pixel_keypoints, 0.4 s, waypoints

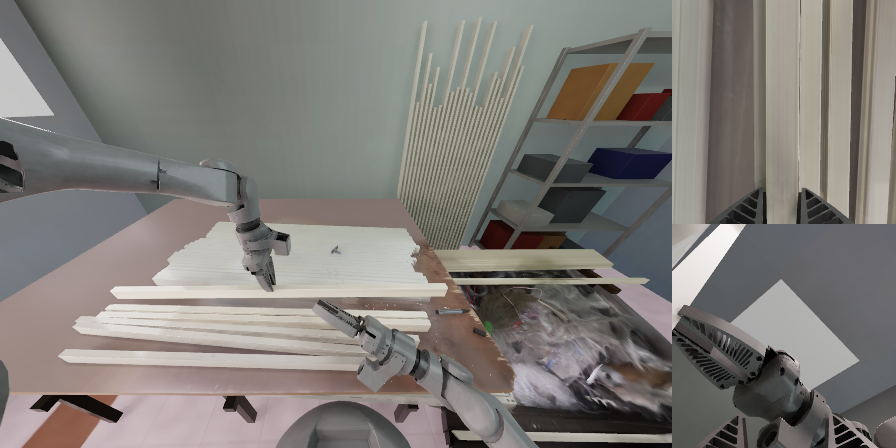R -38 213 482, -88 -44 17, -10 -19 -98, 46. L -216 204 622, 4 84 54, -2 54 -84, 18. Base. Camera 652, 0 -84 -54

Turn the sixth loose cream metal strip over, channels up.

R509642541469605493463631494 L423518400437569421438561399 B500500500
